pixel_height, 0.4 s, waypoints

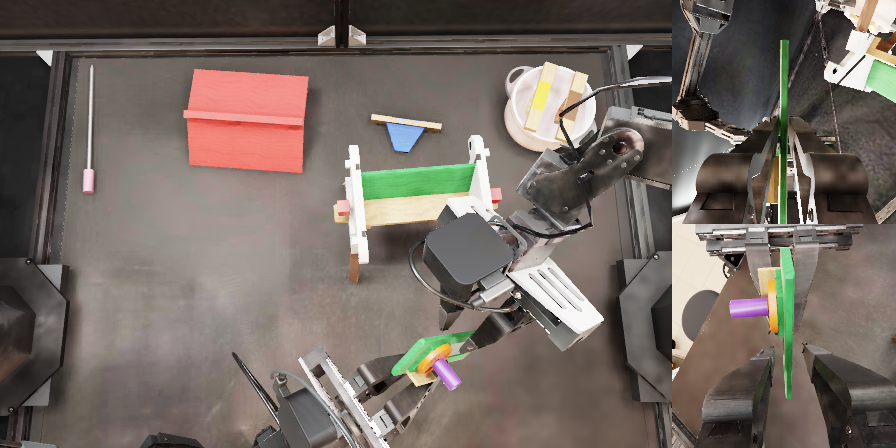R 109 477 -6, -39 68 -62, -53 38 76, 21. L 88 501 -33, 81 -4 58, -53 38 76, 5. Camera 705, -1 98 20, 100 1 0

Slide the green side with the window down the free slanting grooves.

R457336225500499500499 L432362203500500500495
